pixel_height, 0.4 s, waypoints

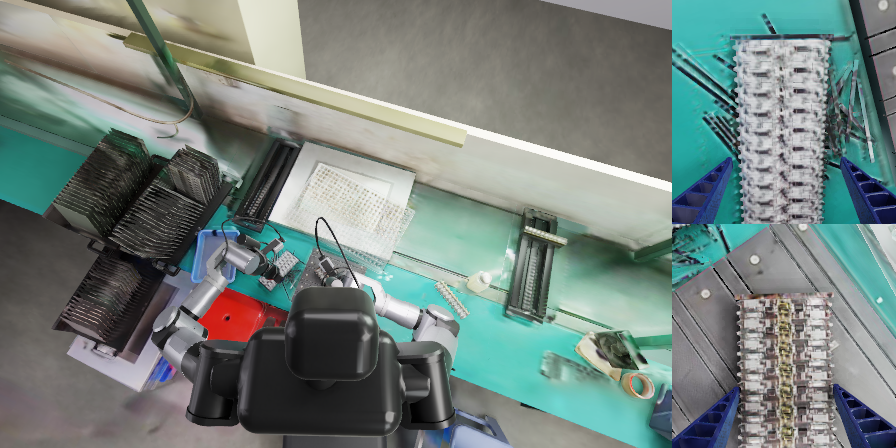R -22 1293 294, -24 90 36, 82 -1 57, 74. L -246 1298 334, 28 95 11, 75 -15 -64, 86. Camera 1330, -1 93 38, 100 1 0

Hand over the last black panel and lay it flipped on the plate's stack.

R334282032500500500460 L276272021499501500501
